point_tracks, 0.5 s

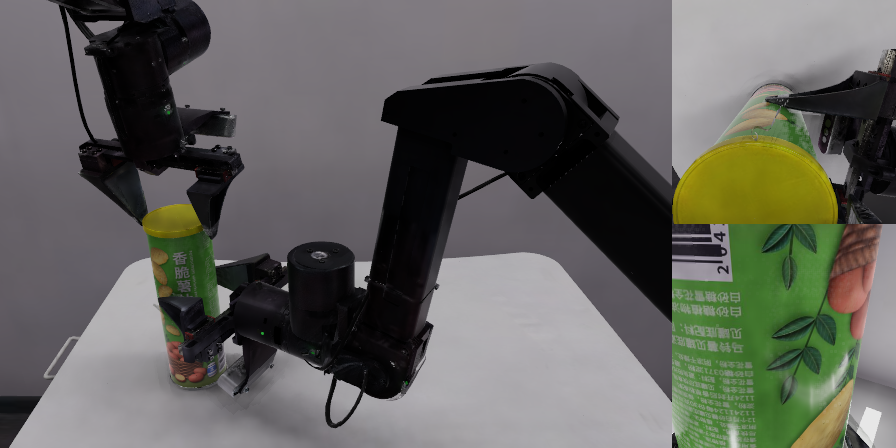R -163 72 614, -86 -20 48, -51 38 -77, 65. L -169 -3 576, 7 82 57, 93 15 -33, 86. Camera 447, 0 -91 -42
0: (276.9, 317.5, 0.557)
1: (216.6, 270.9, 0.647)
2: (161.9, 306.7, 0.581)
10: (144.2, 114.3, 0.508)
11: (218.6, 228.4, 0.558)
12: (134.0, 213.7, 0.593)

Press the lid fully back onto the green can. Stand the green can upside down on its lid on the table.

0: (276.6, 311.6, 0.552)
1: (204.0, 271.6, 0.626)
2: (175.2, 293.1, 0.593)
10: (196.5, 55.4, 0.535)
11: (266.9, 166.3, 0.589)
12: (184.7, 155.0, 0.627)
